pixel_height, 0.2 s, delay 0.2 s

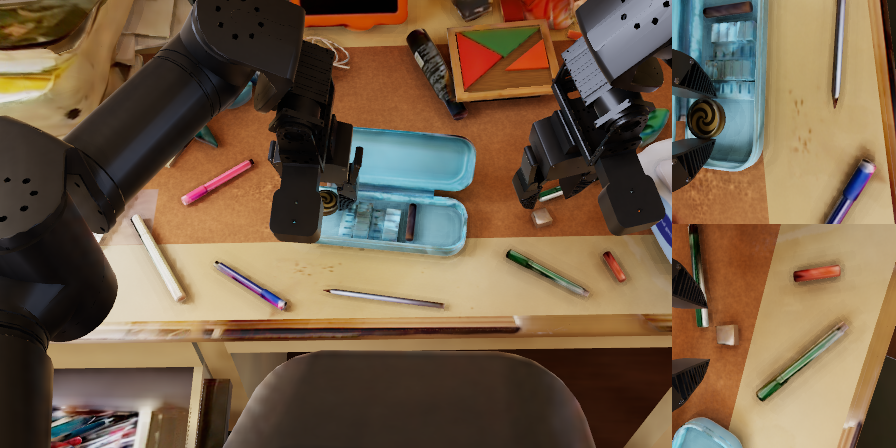R 210 807 560, -5 98 17, -96 0 -27, 41. L -57 819 571, 3 98 17, -99 1 14, 34. Camera 860, -4 84 54, 100 5 0

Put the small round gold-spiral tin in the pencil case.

R543211016500499500494 L322206019500501500493
